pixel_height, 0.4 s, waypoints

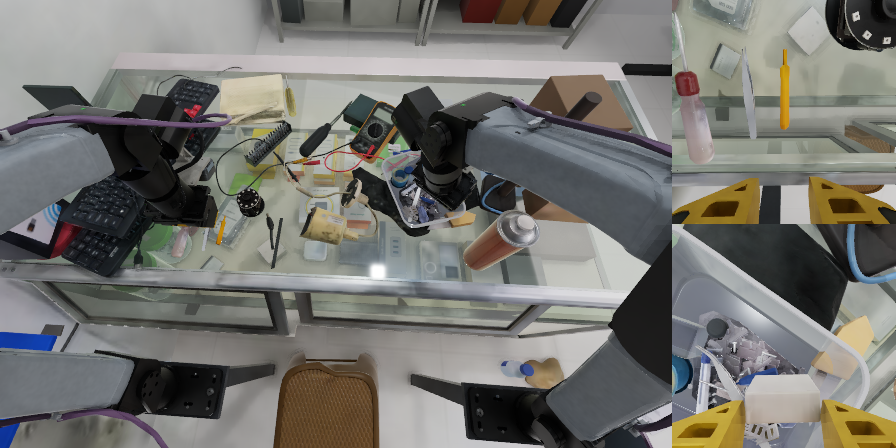R 200 488 297, 34 90 26, 67 -3 -74, 34. L -264 487 233, -1 100 3, 100 1 -5, 20. Camera 585, -2 91 42, 100 2 0

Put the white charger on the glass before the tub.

R439220111500490500496 L198220108499500500501
